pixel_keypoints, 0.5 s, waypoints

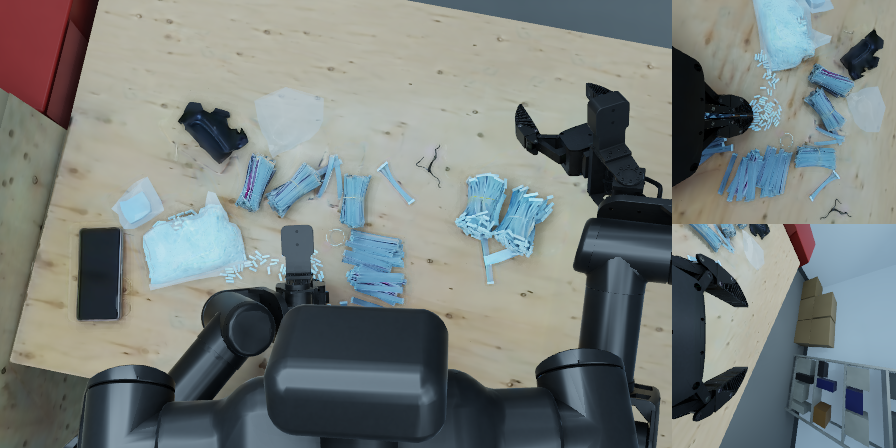R 339 -203 1320, -25 -68 68, 95 -31 4, 105. L -56 109 1465, 0 -10 99, 100 -4 0, 2. Camera 1496, 0 -16 -99

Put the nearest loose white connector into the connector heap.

L468583505475565504465566504
